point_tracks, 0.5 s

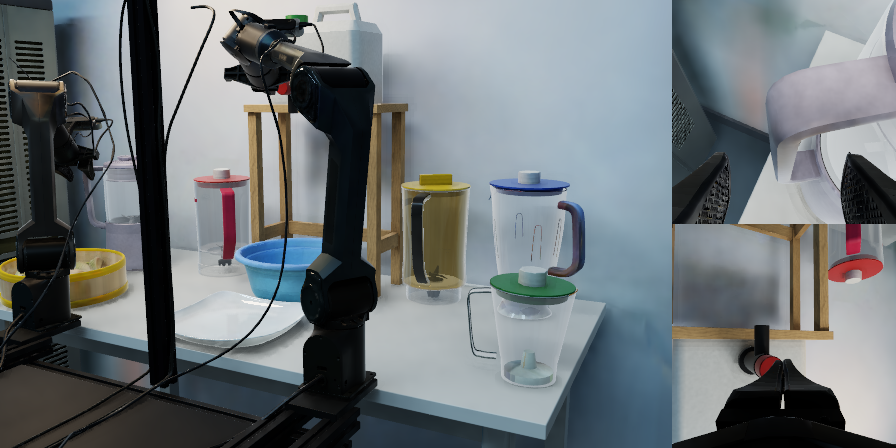R -125 -261 1311, 10 16 98, -99 -1 10, 0. L -616 -120 1653, 11 57 81, 99 -3 -11, 46. Camera 421, -1 -98 -18
0: (257.4, 62.7, 1.193)
1: (275.8, 87.3, 1.310)
2: (265.5, 87.4, 1.312)
10: (58.6, 141.1, 1.555)
11: (93.6, 173.8, 1.649)
12: (67.4, 174.9, 1.657)

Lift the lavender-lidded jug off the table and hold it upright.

0: (257.4, 62.6, 1.193)
1: (275.8, 87.3, 1.310)
2: (265.5, 87.4, 1.312)
10: (64.8, 152.8, 1.589)
11: (99.1, 184.2, 1.682)
12: (73.7, 185.2, 1.691)
